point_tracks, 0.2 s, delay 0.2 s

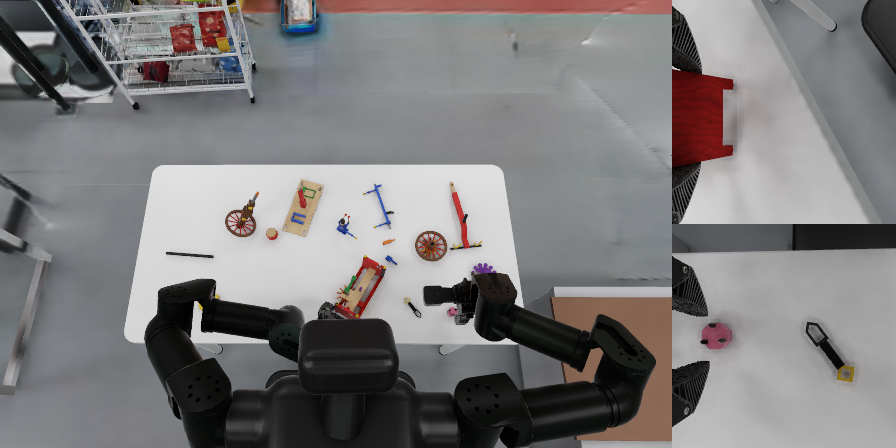R 347 247 1298, 1 36 93, -2 -93 37, 41. L 33 261 1305, 26 -8 96, -86 -48 20, 74. Camera 1346, -1 -37 -93
0: (466.3, 300.5, 1.186)
1: (456.7, 319.5, 1.287)
2: (454.2, 298.6, 1.309)
10: (336.5, 325.4, 1.190)
11: (333.5, 305.0, 1.314)
12: (361.2, 321.5, 1.296)

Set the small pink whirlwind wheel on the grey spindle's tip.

0: (464.7, 302.4, 1.203)
1: (455.3, 321.2, 1.303)
2: (452.8, 300.6, 1.325)
10: (337.0, 326.2, 1.189)
11: (340.0, 309.2, 1.310)
12: (355.6, 318.5, 1.299)
